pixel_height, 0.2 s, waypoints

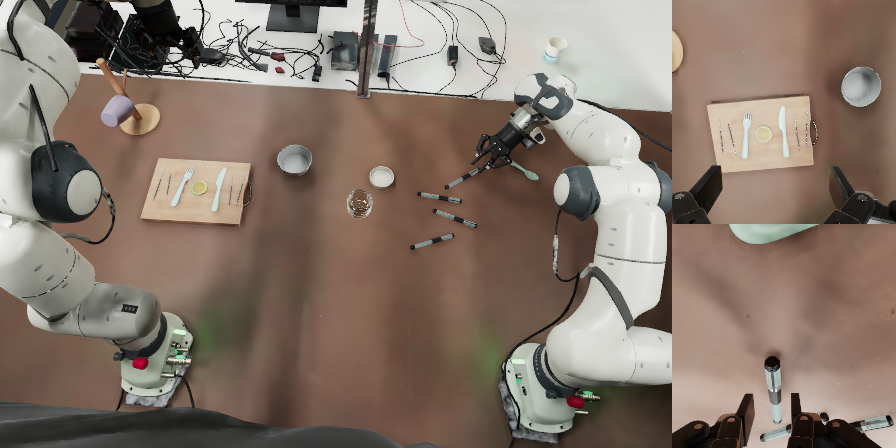R 496 1125 753, -55 77 -34, 51 -1 -86, 33. L -379 709 766, 2 100 -2, 99 -2 -15, 87. Camera 1168, 1 90 43, 100 -1 0

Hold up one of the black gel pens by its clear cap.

R478165043500500500499
